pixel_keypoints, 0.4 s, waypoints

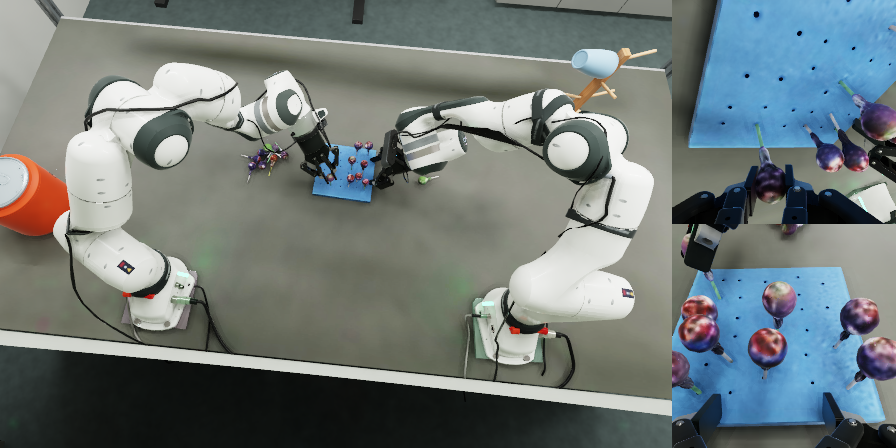R 117 -178 1327, -67 15 73, 16 -93 33, 84. L -18 -149 1256, 43 75 51, 90 -41 -17, 26. Camera 1206, 2 -34 -94

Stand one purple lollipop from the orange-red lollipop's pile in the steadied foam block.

R560413514531448512535405515 L478386507498430508492434504
